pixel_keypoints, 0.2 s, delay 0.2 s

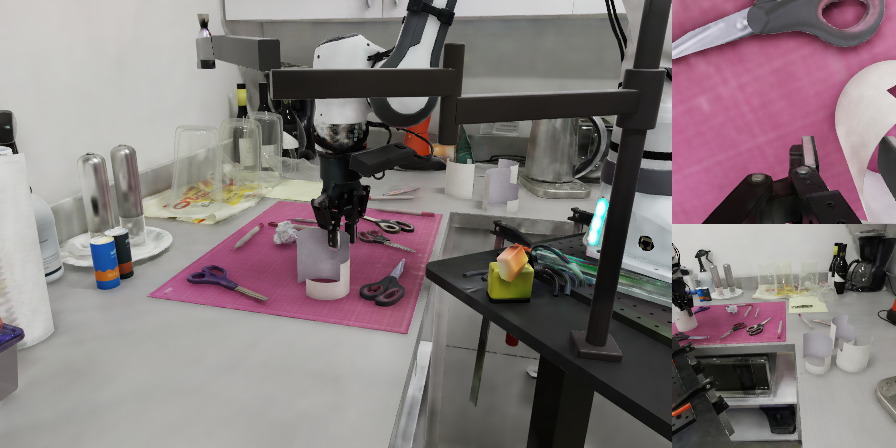R 11 29 927, 2 94 33, -66 26 -70, 40. Camera 413, 0 -95 -33

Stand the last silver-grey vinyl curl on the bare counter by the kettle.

R505428499516519501492533496
